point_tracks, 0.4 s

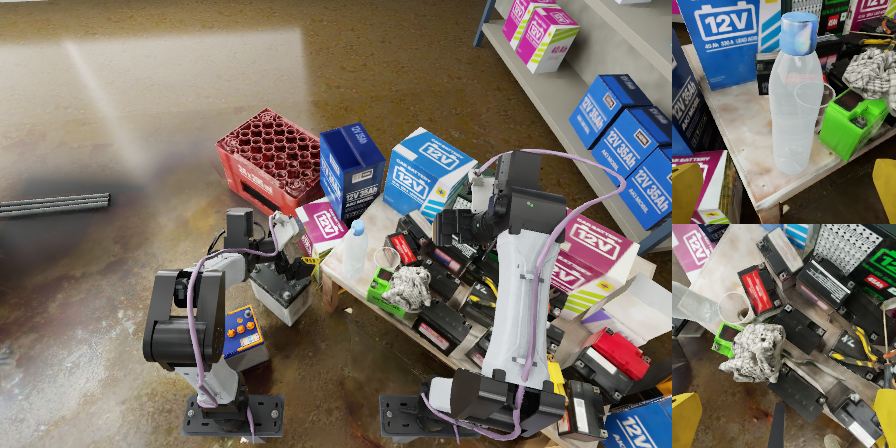R 257 19 733, -2 14 99, 100 4 1, 94. L -67 52 918, 87 -8 49, 38 74 -55, 94. Camera 989, 2 -57 -82
0: (495.1, 225.6, 0.614)
1: (439.0, 233.0, 0.733)
2: (497.7, 235.0, 0.734)
10: (260.8, 251.3, 0.859)
11: (316.8, 264.2, 0.887)
12: (300.6, 227.8, 0.950)

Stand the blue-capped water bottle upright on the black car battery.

0: (495.1, 225.7, 0.614)
1: (439.0, 233.0, 0.733)
2: (497.7, 235.1, 0.734)
10: (274.4, 247.9, 0.888)
11: (328.4, 263.4, 0.903)
12: (316.3, 225.8, 0.966)
